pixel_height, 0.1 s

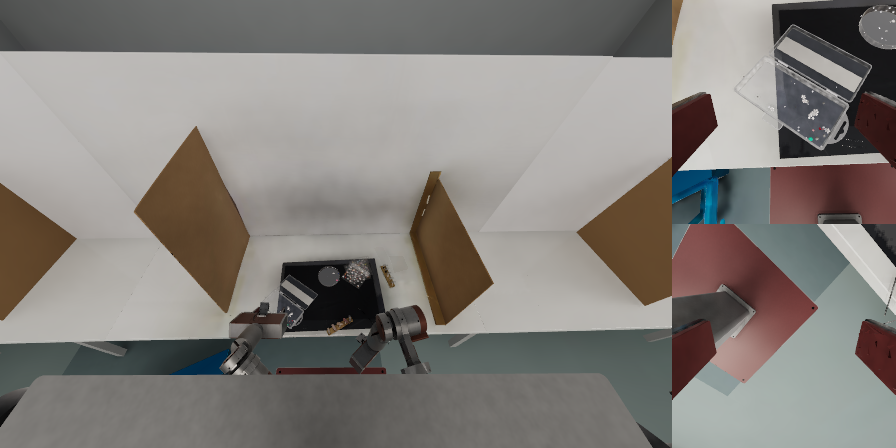R 121 868 176, -1 100 1, 74 0 67, 84. L -222 820 301, 0 77 64, 100 1 -1, 84. Base. Camera 970, 1 75 66, 100 -1 0

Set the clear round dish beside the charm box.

R368355102 L271311151 B510499500
